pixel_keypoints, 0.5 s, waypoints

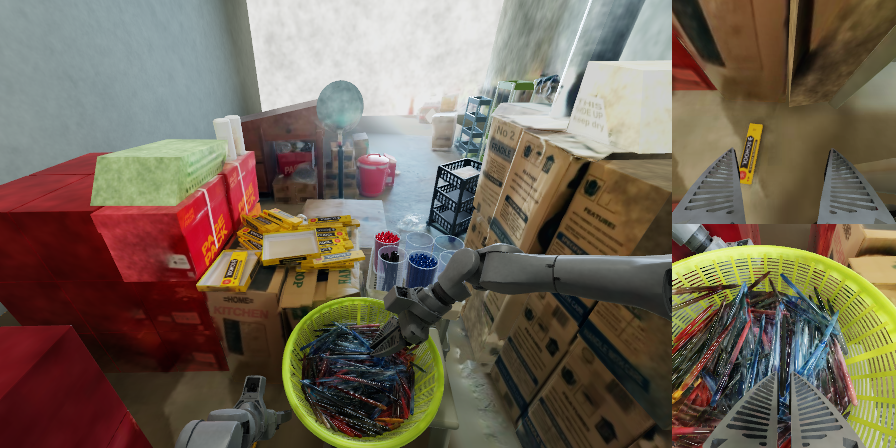R 106 334 722, -55 71 43, 1 -51 86, 14. L -194 540 770, 1 49 87, 100 -1 -1, 119. Base. Camera 670, -1 -86 -51

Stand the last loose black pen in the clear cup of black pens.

R569650502540694506539681497 L421792500457783500408783500 B500500499
